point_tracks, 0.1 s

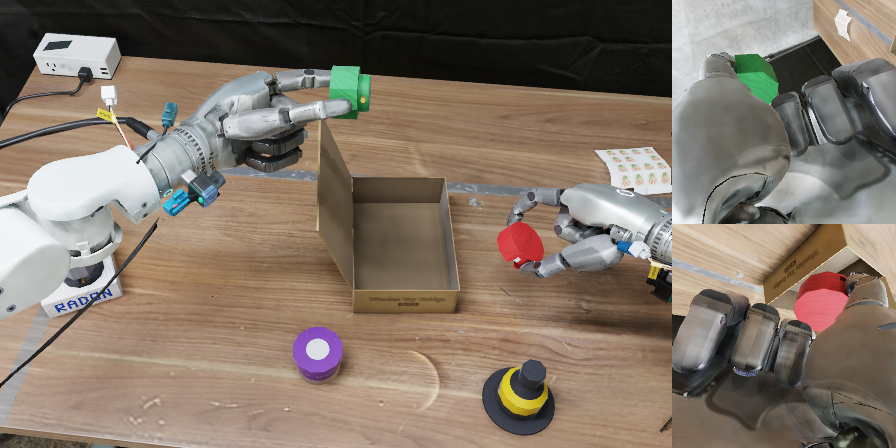R 238 30 849, -53 47 71, 9 86 -50, 52, tips -47 -135 234, -45 -200 235, -13 -144 130, 6 -146 130, 25 -150 123. L 9 -126 706, 99 5 -9, 10 -45 89, 48, tips -40 135 237, -40 193 237, -12 143 138, 9 144 134, 28 149 125. Camera 849, 0 -60 -80
0: (604.3, 200.8, 0.764)
1: (519.8, 223.1, 0.867)
2: (533.3, 274.0, 0.831)
3: (-0.047, -0.135, 0.234)
4: (-0.045, -0.200, 0.235)
5: (-0.013, -0.144, 0.130)
6: (0.006, -0.146, 0.130)
7: (0.025, -0.150, 0.123)
10: (230.9, 98.2, 0.717)
11: (347.2, 93.1, 0.736)
12: (341.1, 112.1, 0.676)
13: (-0.040, 0.135, 0.237)
14: (-0.040, 0.193, 0.237)
15: (-0.012, 0.143, 0.138)
16: (0.009, 0.144, 0.134)
17: (0.028, 0.149, 0.125)

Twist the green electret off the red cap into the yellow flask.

0: (608.2, 222.7, 0.787)
1: (544.7, 262.6, 0.887)
2: (551.7, 283.0, 0.871)
4: (-0.045, -0.199, 0.235)
10: (228.1, 98.3, 0.717)
11: (342.3, 99.2, 0.715)
12: (340.5, 104.8, 0.697)
14: (-0.040, 0.192, 0.237)
